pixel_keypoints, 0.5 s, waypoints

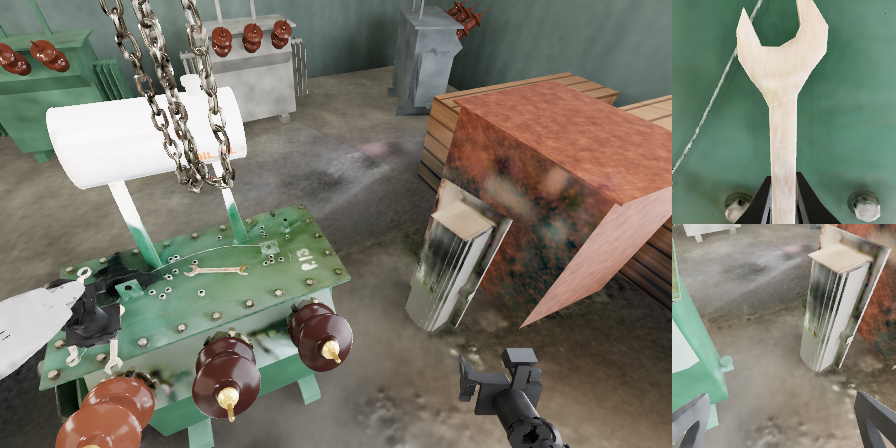R 289 267 643, -2 -35 93, 100 1 3, 89. L -534 270 792, -9 60 80, 91 -28 31, 14. Base. Camera 775, 1 -72 -69

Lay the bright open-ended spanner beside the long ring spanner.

R681788500 L254641521283664517274669521 B500500500
